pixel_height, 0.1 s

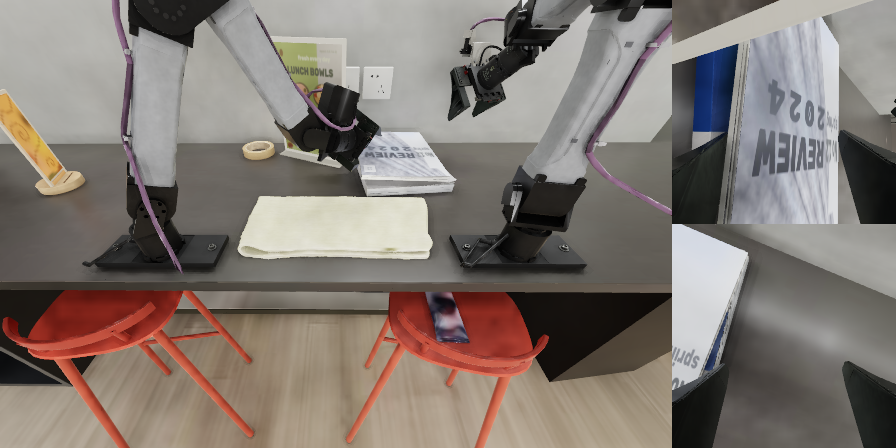R 353 209 740, -28 70 66, 92 0 39, 87. L 84 272 659, 39 32 86, 53 -84 8, 81. Camera 343, 0 64 77, 100 0 0

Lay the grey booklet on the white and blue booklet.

R463113133500500500501 L372149074502512504499
